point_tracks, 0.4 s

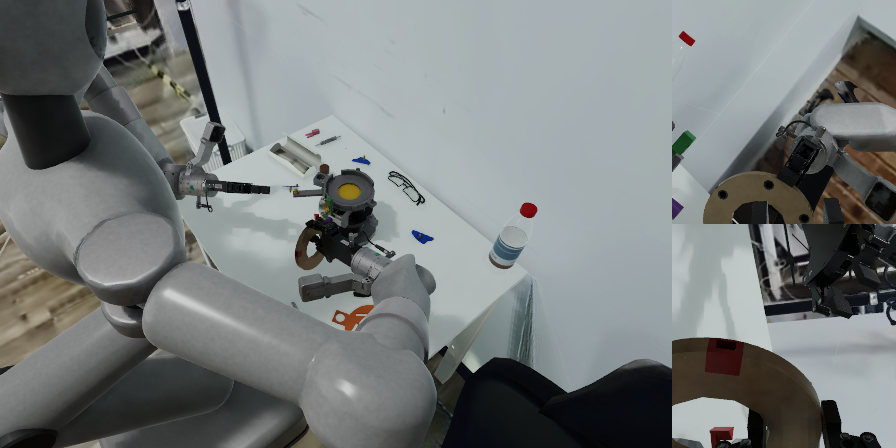R -47 18 881, -69 -38 61, -6 -82 -57, 30. L -172 -77 924, 91 11 -41, -41 4 -91, 30. Camera 878, 0 -63 -78
0: (354.7, 256.3, 0.807)
1: (315.2, 241.7, 0.895)
2: (313.0, 222.6, 0.866)
10: (216.6, 185.5, 0.973)
11: (252.3, 189.1, 0.902)
12: (265.3, 189.8, 0.947)

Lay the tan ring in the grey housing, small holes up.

0: (336.5, 251.9, 0.817)
1: (299.9, 220.3, 0.884)
2: (301.6, 213.0, 0.872)
10: (217.1, 185.1, 0.973)
11: (252.8, 188.5, 0.901)
12: (265.8, 189.2, 0.947)
